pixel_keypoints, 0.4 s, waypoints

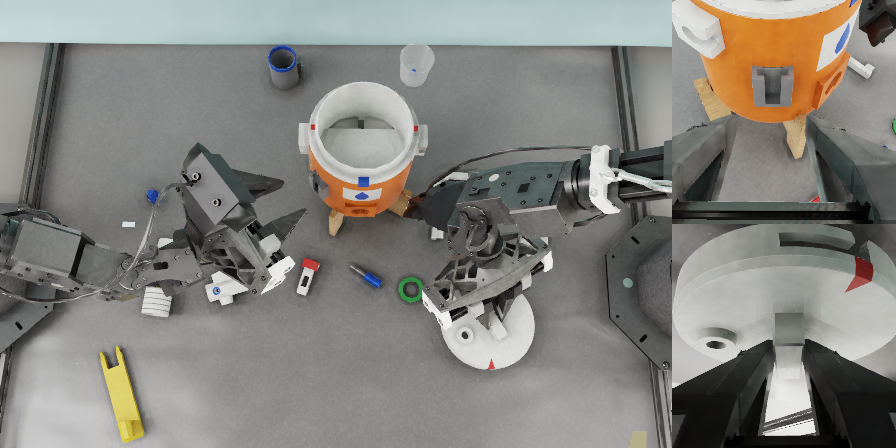R 194 116 750, 22 68 70, 87 -46 16, 13. L -56 -28 679, 68 -38 63, 62 76 -21, 37. Camera 810, 0 -28 -96

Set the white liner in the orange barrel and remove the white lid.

R650552523651647521664636517 L365526500468495499436434501
